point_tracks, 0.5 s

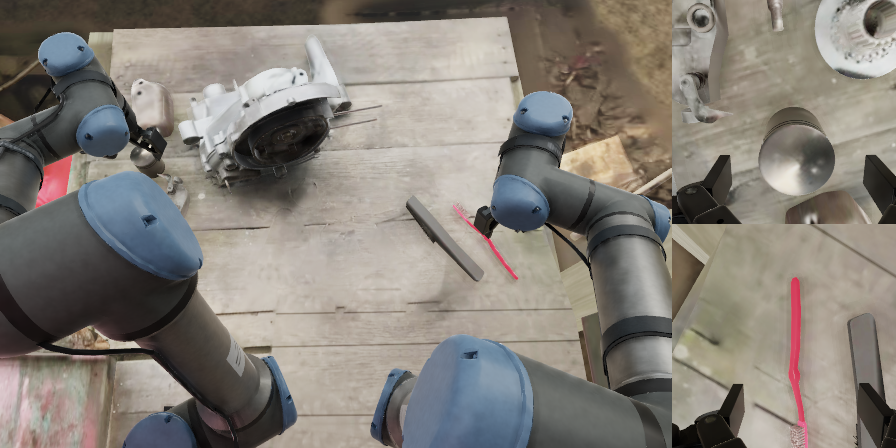R 327 -1 931, 11 51 85, -84 51 -19, 76. L -424 -154 1024, 0 37 93, -97 -24 9, 88. Camera 979, 0 -35 -94
0: (515.2, 188.4, 0.829)
1: (520.9, 211.1, 0.940)
2: (483.3, 235.9, 0.922)
10: (116.4, 121.2, 0.912)
11: (117.2, 147.2, 1.029)
12: (163.4, 158.3, 1.019)

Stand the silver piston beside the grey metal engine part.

0: (515.2, 188.4, 0.829)
1: (521.0, 211.1, 0.940)
2: (483.2, 235.9, 0.922)
10: (98.3, 97.4, 0.843)
11: (101.2, 128.0, 0.960)
12: (150.7, 139.7, 0.950)
